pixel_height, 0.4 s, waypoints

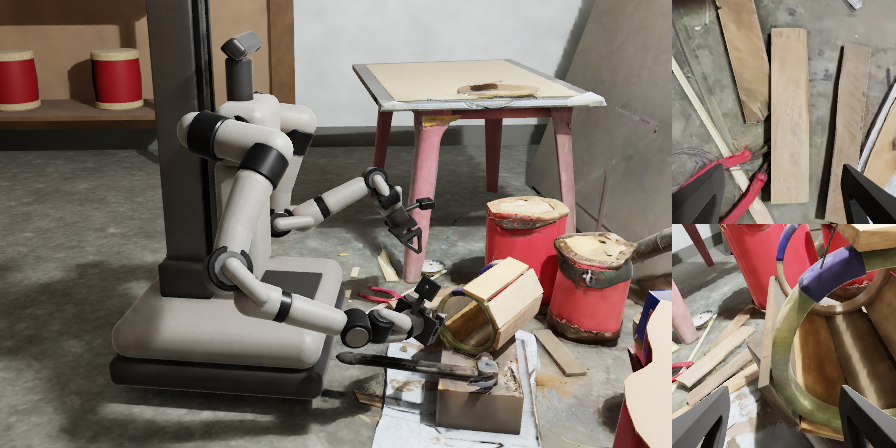R 217 746 1474, 58 12 80, 75 31 -59, 57. L 219 759 1903, 48 86 15, 29 0 -96, 61. Base. Camera 957, 0 34 94, 100 0 0

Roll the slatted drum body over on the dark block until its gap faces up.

R426314201473500463505 L414246198500500500501
